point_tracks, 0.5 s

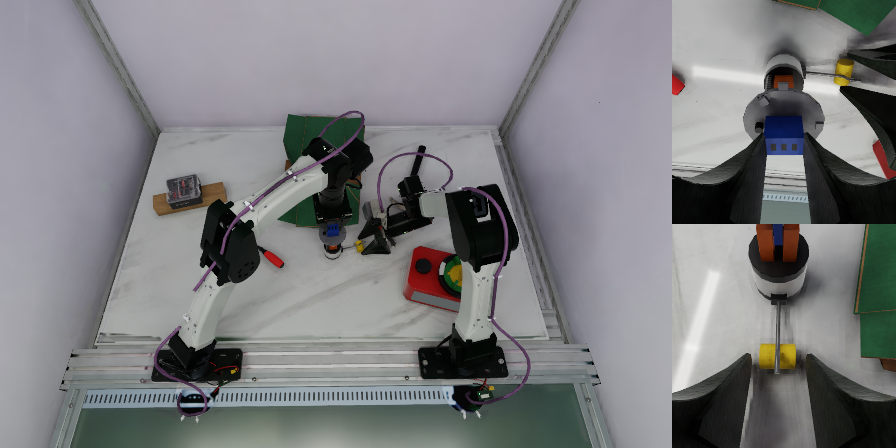R 74 55 1060, -90 35 26, -17 -84 52, 46. L -10 3 960, -4 34 94, 99 -14 9, 30. Camera 960, 0 -51 -86
0: (404.4, 228.9, 1.028)
1: (365.4, 254.6, 1.043)
2: (360.4, 233.6, 1.077)
10: (333.8, 206.4, 0.847)
11: (342.0, 223.7, 0.962)
12: (322.2, 226.5, 0.958)

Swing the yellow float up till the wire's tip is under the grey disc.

0: (404.2, 229.1, 1.028)
1: (365.0, 254.7, 1.041)
2: (360.0, 233.6, 1.076)
10: (333.8, 206.4, 0.847)
11: (336.2, 224.6, 0.961)
12: (328.2, 225.8, 0.959)
